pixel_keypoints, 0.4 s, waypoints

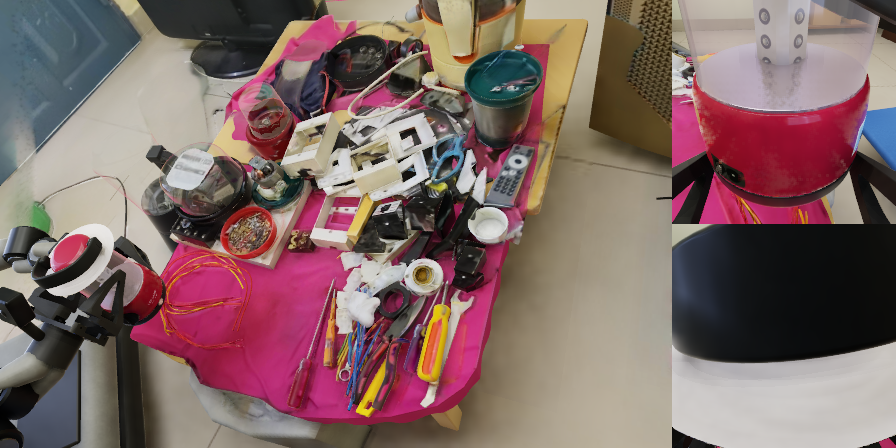R -344 71 713, 34 -85 41, 89 15 -43, 75. L -332 116 806, 83 43 -37, -54 78 -31, 86. Camera 721, -32 -50 -80

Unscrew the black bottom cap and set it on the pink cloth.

R235695477249575481279571516 L271528509286619514318580484
